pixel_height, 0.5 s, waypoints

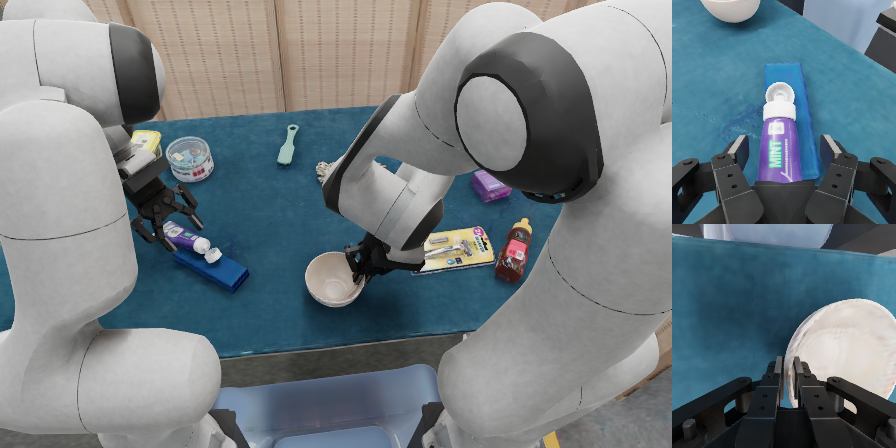R 55 826 511, -33 94 -10, -94 -34 -9, 8. L -316 809 600, 57 70 -42, -57 -3 -82, 64. Camera 871, 0 79 62, 100 0 0

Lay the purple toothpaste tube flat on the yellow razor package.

R362276045500500500493 L189238051503499496494
